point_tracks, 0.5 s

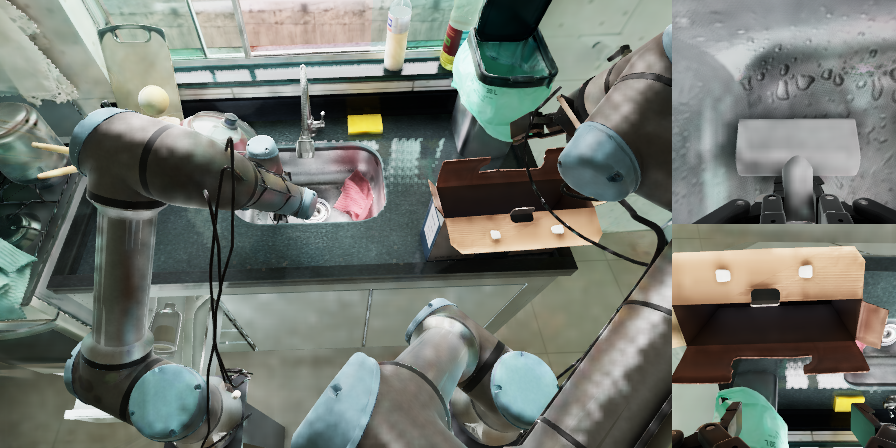R 353 -148 669, 0 6 100, -100 3 0, 88. L -163 -19 1245, 9 57 81, 1 -82 58, 23. Camera 917, -2 -53 -85
0: (585.6, 114.6, 0.550)
1: (571.9, 136.9, 0.670)
2: (509.7, 139.0, 0.669)
10: (277.0, 194.2, 1.147)
11: (285.7, 212.6, 1.257)
12: (284.6, 223.4, 1.233)

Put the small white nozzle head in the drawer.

0: (585.6, 114.5, 0.550)
1: (571.9, 136.9, 0.670)
2: (509.7, 139.0, 0.669)
10: (276.3, 191.3, 1.135)
11: (284.8, 213.1, 1.239)
12: (284.2, 218.2, 1.227)
